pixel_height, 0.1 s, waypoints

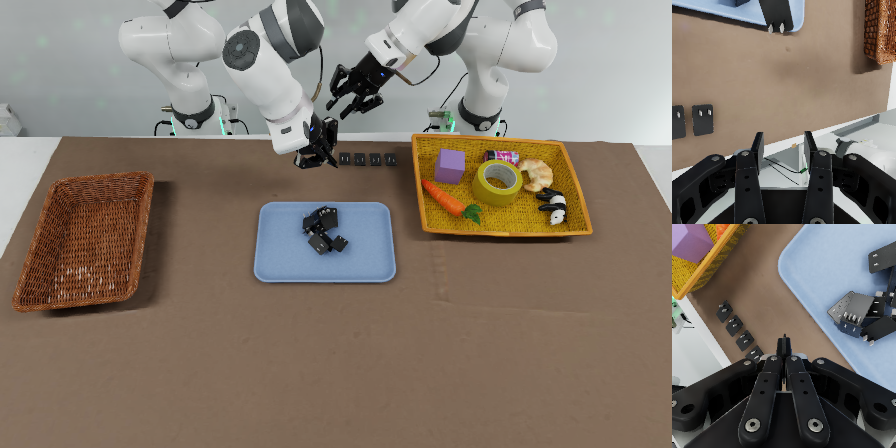R 5 713 687, 43 88 17, -58 42 -69, 2. L 19 693 833, -63 77 -11, -77 -63 -1, 41. Camera 868, 2 81 58, 100 -2 0

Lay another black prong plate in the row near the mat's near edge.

R314147129544530494498 L329112167517484512499
